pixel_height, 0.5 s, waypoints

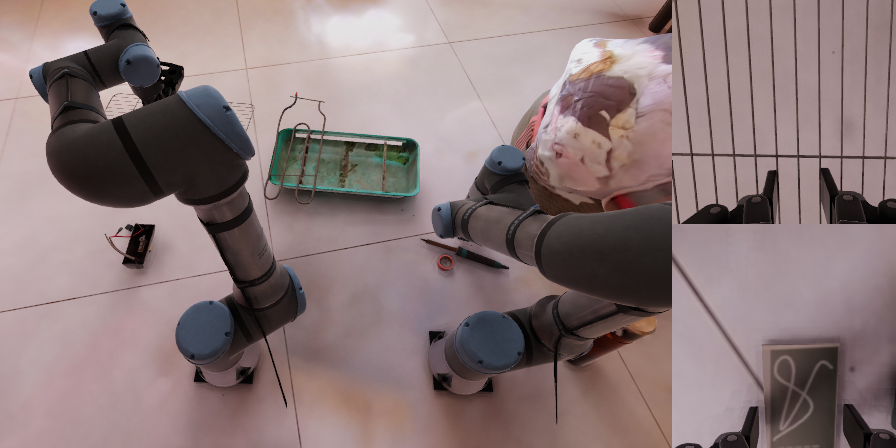R 376 970 536, 0 100 0, -35 0 -94, 61. L -453 793 764, 0 100 0, -9 0 -100, 32. Camera 985, 1 87 49, 100 -1 0

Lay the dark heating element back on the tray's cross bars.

R470209108500494500499 L166122192500500500468
